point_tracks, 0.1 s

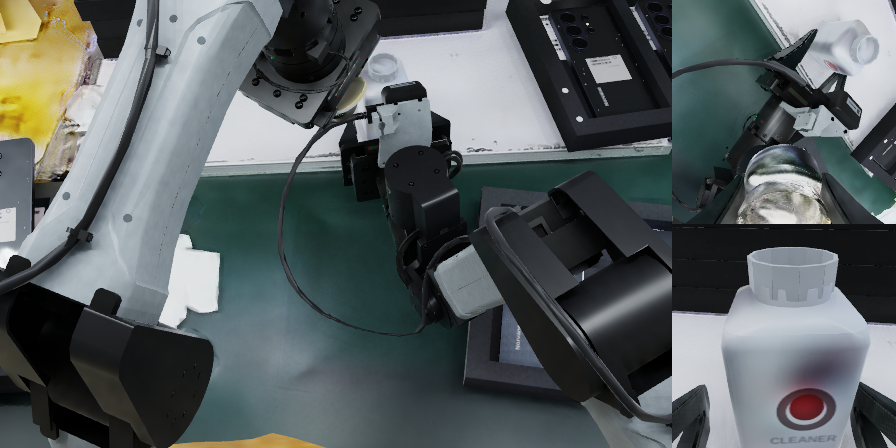R 53 -120 878, -19 -77 61, 98 -20 4, 72. L -5 -108 646, 19 22 96, 52 -85 9, 36. Camera 764, -7 -49 -87
0: (409.6, 197.0, 0.804)
1: (343.2, 125.2, 0.876)
2: (423.5, 109.0, 0.880)
10: (296.4, 25.9, 0.531)
11: (348.2, 64.7, 0.648)
12: (312.6, 121.7, 0.643)

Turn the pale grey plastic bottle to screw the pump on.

0: (414.1, 194.1, 0.805)
1: (349.4, 121.4, 0.875)
2: (422.4, 105.6, 0.879)
10: (296.3, 25.8, 0.530)
11: (344.8, 70.0, 0.648)
12: (316.0, 116.2, 0.643)
